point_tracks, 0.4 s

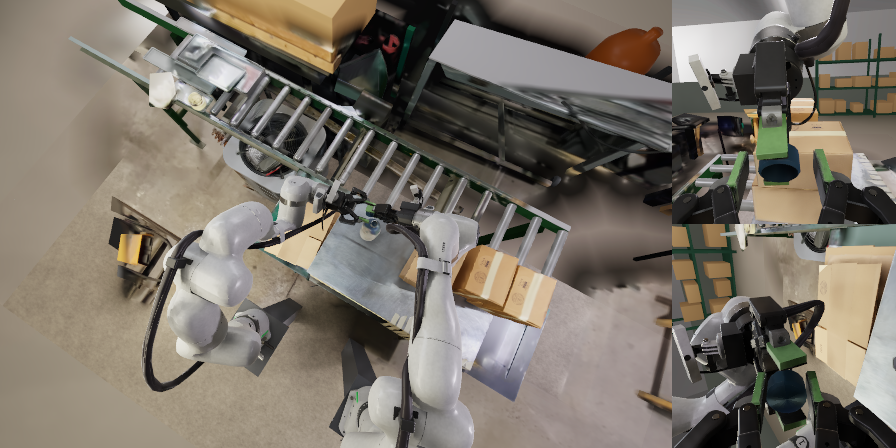R 129 -45 914, -80 -22 56, 46 39 80, 34. L 124 -40 919, 91 34 -25, -39 90 -19, 56. Camera 1219, 0 -21 -98
0: (403.5, 218.6, 0.846)
1: (369.2, 208.3, 0.892)
2: (374.4, 214.7, 0.936)
10: (340.1, 202.4, 0.949)
11: (366.5, 222.4, 0.912)
12: (374.1, 203.6, 0.926)

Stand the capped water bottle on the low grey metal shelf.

0: (403.5, 218.5, 0.846)
1: (370.9, 210.3, 0.905)
2: (372.8, 212.7, 0.922)
10: (339.5, 201.8, 0.950)
11: (365.9, 221.7, 0.912)
12: (373.5, 203.1, 0.927)
